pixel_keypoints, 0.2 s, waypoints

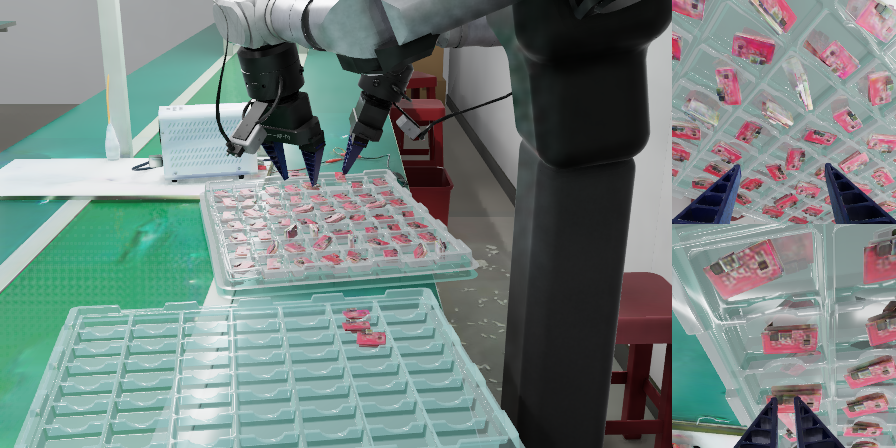R 21 -109 1637, -30 87 38, 6 41 -91, 13. L -61 -74 1339, 16 85 50, -79 -19 58, 57. Camera 464, 0 -95 -32

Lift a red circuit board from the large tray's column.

R529319497509401495510408499 L449329499444425501482438499
